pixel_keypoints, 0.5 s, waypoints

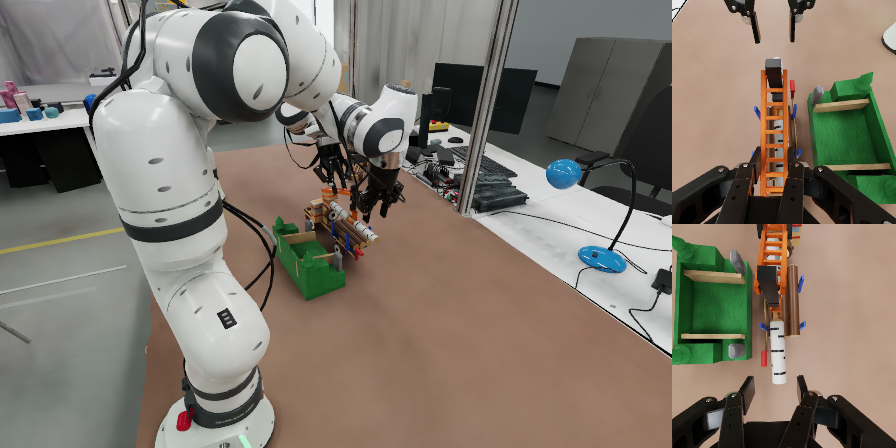R 109 -24 938, -8 75 65, 87 -27 42, 54. L 12 -113 1088, 26 97 4, -89 25 -38, 31. Camera 716, 0 -85 -53

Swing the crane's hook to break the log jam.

R546434504529493505548483502 L499403481504459507509457496
